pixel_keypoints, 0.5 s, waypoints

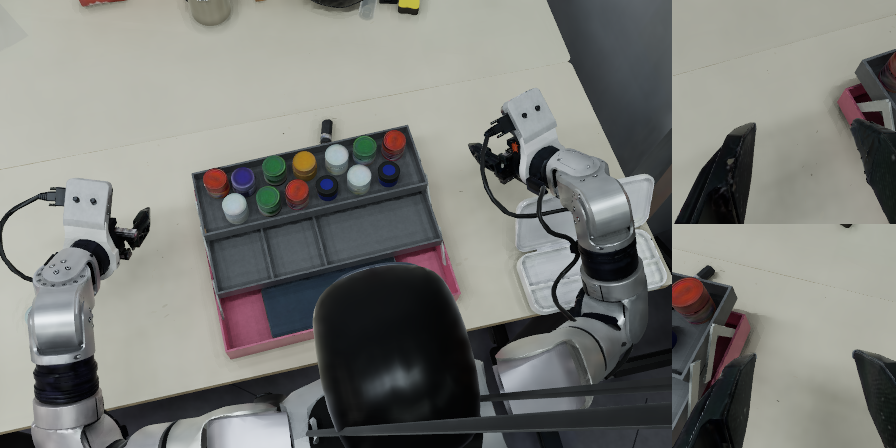R 210 -117 922, -44 -41 80, 84 -49 21, 55. L -276 -16 882, 11 -52 85, 99 11 -6, 55. Camera 950, 0 -38 -92

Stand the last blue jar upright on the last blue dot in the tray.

done
